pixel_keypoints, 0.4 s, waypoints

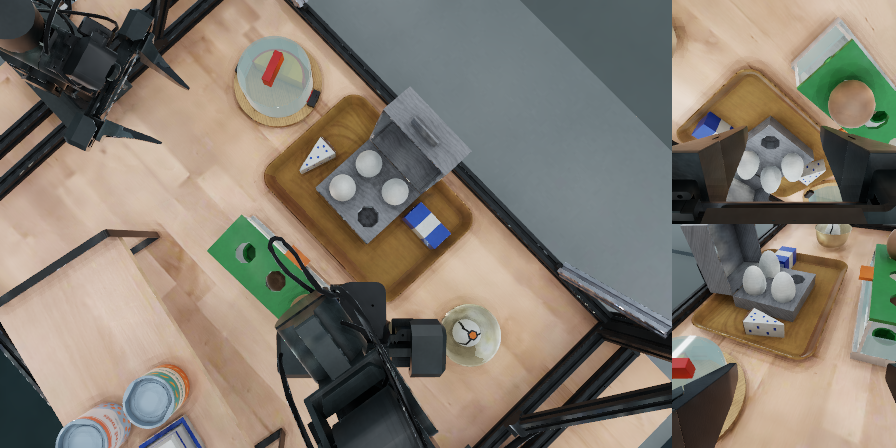R -228 -151 582, 80 41 44, -43 90 -6, 79. L 28 132 557, 0 -14 99, -100 1 0, 59. Camera 732, 0 -7 -100

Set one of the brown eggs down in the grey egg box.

R239258500350283500315384500 L460711512440639507497638507
